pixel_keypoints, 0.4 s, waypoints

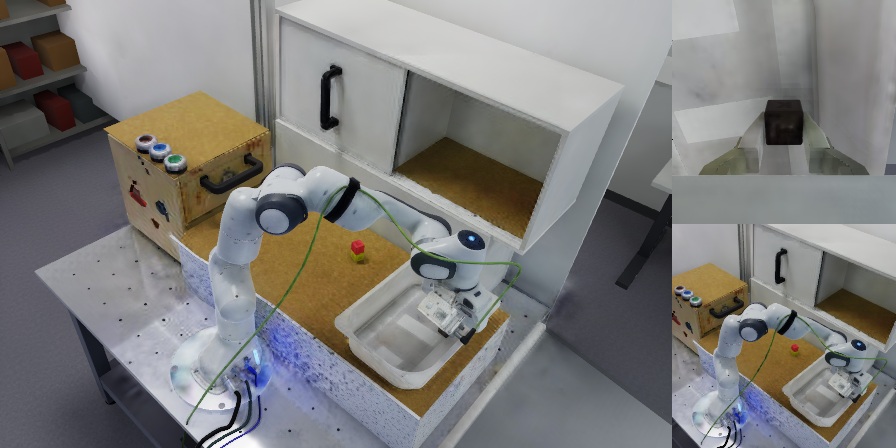R 307 286 1553, -5 76 65, 65 52 -56, 32. Camera 1269, 5 -76 -65

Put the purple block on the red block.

R615588492604630487610636498
